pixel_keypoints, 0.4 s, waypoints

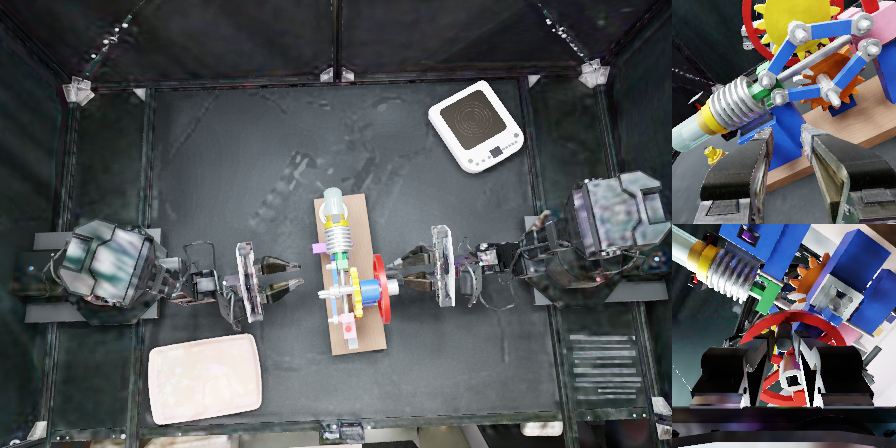R 108 91 937, -99 13 -2, 12 95 28, 15. L -79 99 954, 99 -13 2, 11 95 29, 19. Camera 1053, 0 -23 -97

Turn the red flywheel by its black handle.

R619570504556575506557590502 L396589500460593501457561499
